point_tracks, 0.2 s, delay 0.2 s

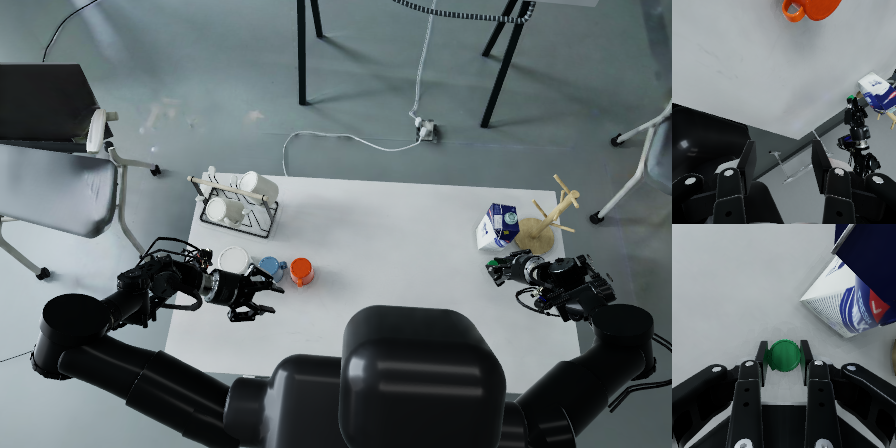R 440 113 1240, -29 -1 96, 80 -55 24, 31. L -142 178 1046, 77 29 56, 42 -90 -12, 50. Camera 1222, -1 -42 -91
0: (524.2, 269.3, 1.125)
1: (487.6, 270.1, 1.234)
2: (500.7, 259.5, 1.246)
10: (228.8, 289.3, 0.978)
11: (281.4, 286.9, 1.042)
12: (269.2, 313.0, 1.050)

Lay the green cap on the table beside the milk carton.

0: (521.6, 271.8, 1.150)
1: (486.7, 271.5, 1.259)
2: (498.2, 262.4, 1.270)
10: (228.9, 289.3, 0.978)
11: (281.5, 287.0, 1.042)
12: (269.4, 313.0, 1.050)
